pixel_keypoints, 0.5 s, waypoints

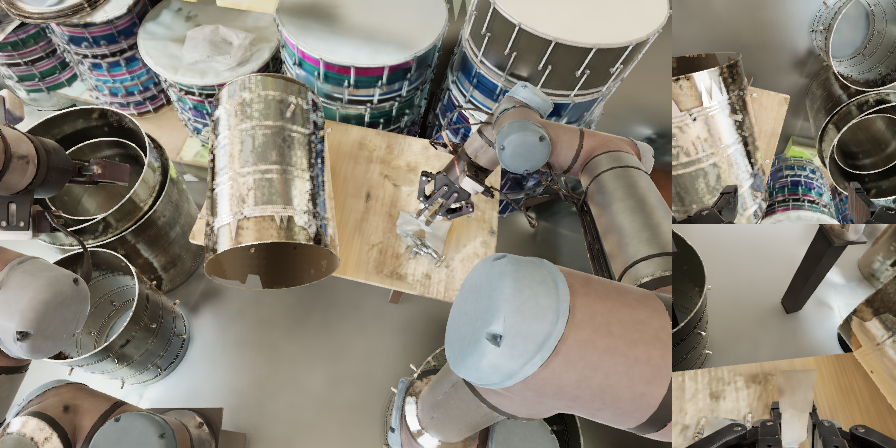R 194 -17 889, -47 64 60, -84 -54 -8, 21. L -371 -72 630, 0 -1 100, -100 0 0, 87. Camera 954, 1 -48 -88

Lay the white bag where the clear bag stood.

R618349448599401494590396498 L206416500226431500297431500
